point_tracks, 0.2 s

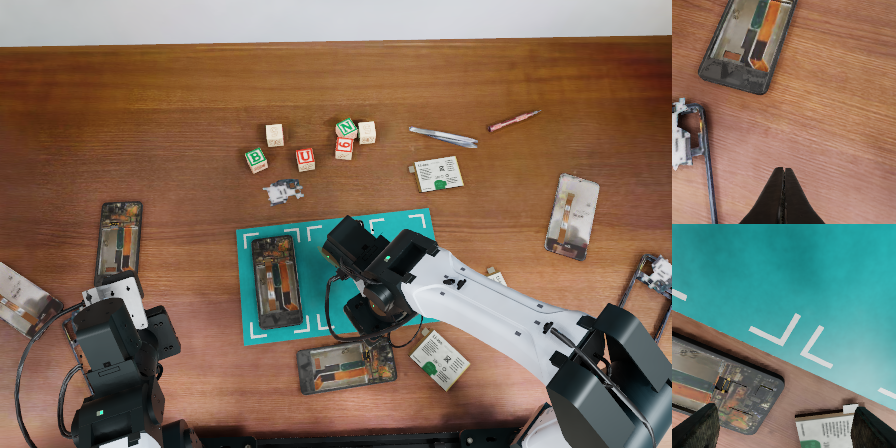R 73 140 840, 0 38 93, 83 -52 21, 64. L -288 136 818, -25 -30 92, 94 -32 15, 0. Camera 907, 1 -35 -94
0: (391.5, 295.8, 0.729)
1: (361.3, 331.3, 0.832)
2: (406.1, 300.9, 0.849)
10: (134.0, 359.0, 0.708)
11: (148.0, 314.0, 0.820)
12: (134.7, 318.6, 0.817)

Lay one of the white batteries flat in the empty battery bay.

0: (423.8, 313.5, 0.717)
1: (388.1, 349.9, 0.819)
2: (433.8, 309.3, 0.841)
